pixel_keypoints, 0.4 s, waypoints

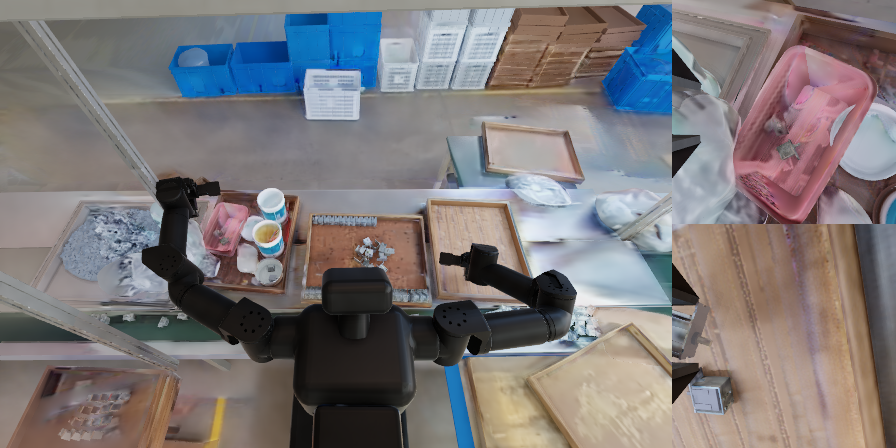R 553 198 1317, 24 34 91, 22 -93 29, 44. L -565 -54 1263, -15 36 92, 28 91 -30, 34. Camera 1274, -2 -56 -83

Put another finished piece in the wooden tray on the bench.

R637562500632581502634563499 L351461500360489500358471500
